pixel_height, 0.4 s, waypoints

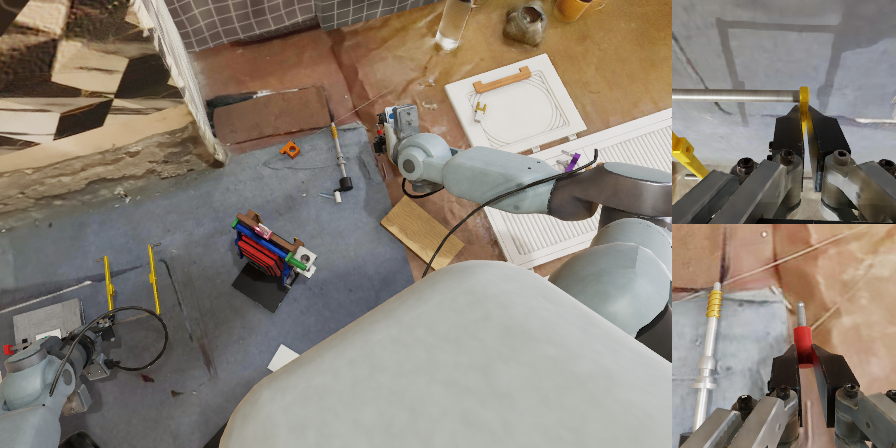R 109 1111 551, -18 81 56, 97 4 25, 11. L -484 1117 125, -3 88 47, -97 10 -24, 5. Camera 1202, 0 96 29, 100 0 0

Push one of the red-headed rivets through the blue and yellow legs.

R386196121484477520489 L130318112491470457495
